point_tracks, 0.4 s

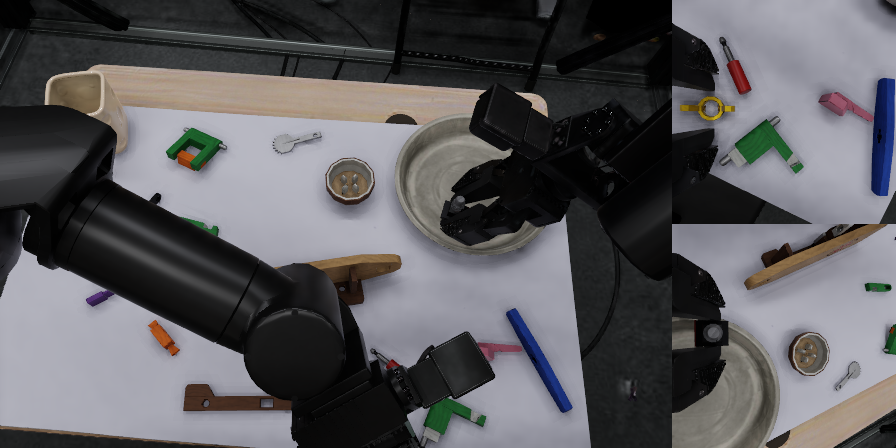R 156 -16 708, -47 21 86, 32 -86 39, 26. L 70 233 686, 23 29 93, 43 82 -37, 39. Camera 759, 0 -41 -91
0: (526.1, 187.0, 0.605)
1: (451.0, 226.7, 0.699)
2: (459.4, 196.9, 0.717)
10: (375.5, 410.5, 0.575)
11: (402.5, 430.0, 0.676)
12: (380.5, 385.7, 0.697)

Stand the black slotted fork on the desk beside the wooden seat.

0: (514.3, 225.0, 0.594)
1: (441.6, 256.8, 0.690)
2: (443.5, 242.6, 0.698)
10: (375.7, 410.3, 0.575)
11: (402.8, 430.1, 0.675)
12: (380.6, 385.5, 0.697)
